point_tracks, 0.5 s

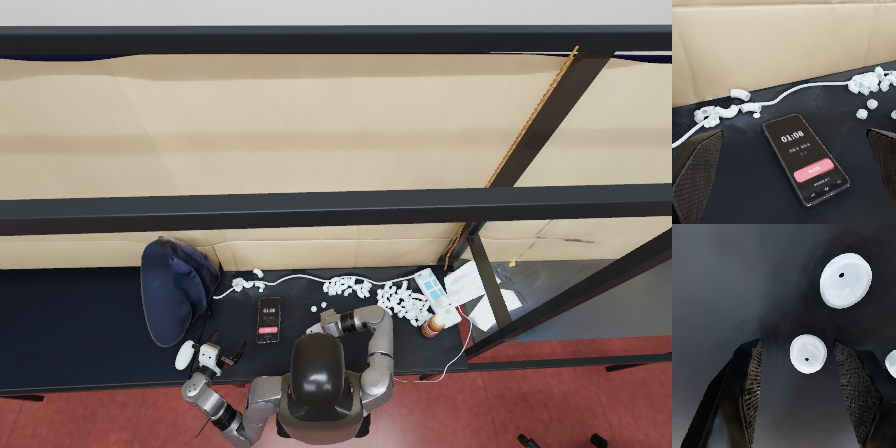R -2 391 1193, 10 52 85, -33 -78 52, 38. L -315 339 1015, 37 -64 68, 93 31 -21, 82. Camera 1233, 2 -53 -85
0: (331.7, 325.0, 1.091)
1: (338.3, 341.9, 1.178)
2: (332.9, 326.2, 1.208)
10: (207.1, 373.3, 0.934)
11: (246.7, 342.5, 1.004)
12: (217.6, 329.7, 1.026)

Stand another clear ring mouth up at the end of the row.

0: (331.4, 324.2, 1.091)
1: (337.8, 340.3, 1.180)
2: (332.3, 324.8, 1.209)
